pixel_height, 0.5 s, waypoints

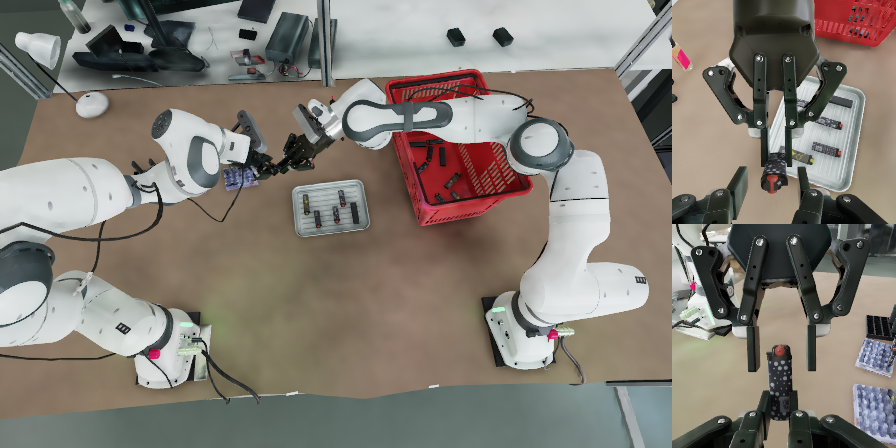R -169 931 599, -78 50 -38, -44 0 90, 19. L -198 904 587, 49 84 24, 44 -1 -90, 45. Camera 1166, -1 91 41, 100 1 0

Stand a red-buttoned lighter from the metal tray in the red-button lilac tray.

R283167236500500500481 L271166263500500499456
